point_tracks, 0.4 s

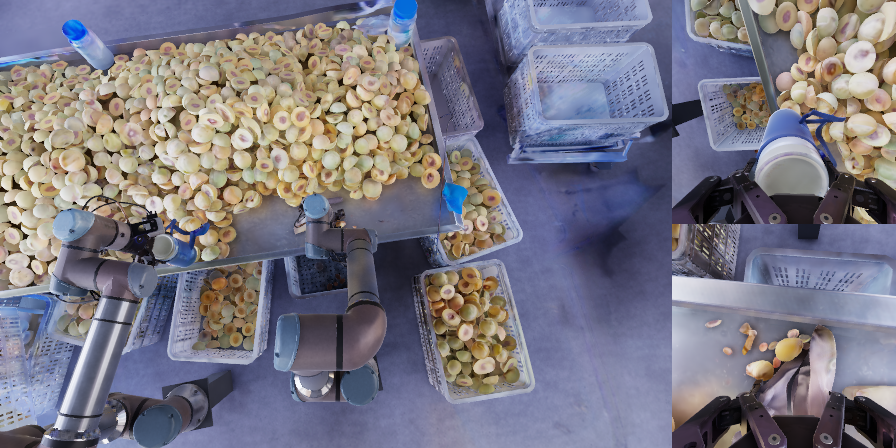R -28 -8 1371, 11 15 98, -95 30 6, 70. L -521 73 1084, 26 24 94, 11 -97 22, 83. Camera 1354, 0 -22 -98
0: (324.5, 216.7, 1.253)
1: (340.0, 218.5, 1.369)
2: (317.8, 225.4, 1.374)
10: (135.3, 240.3, 0.972)
11: (169.7, 231.6, 1.095)
12: (162.6, 264.6, 1.073)

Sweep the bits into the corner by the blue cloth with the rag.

0: (326.7, 217.1, 1.254)
1: (341.9, 218.9, 1.369)
2: (319.9, 225.8, 1.375)
10: (135.4, 240.3, 0.972)
11: (168.4, 237.9, 1.091)
12: (164.0, 258.0, 1.077)
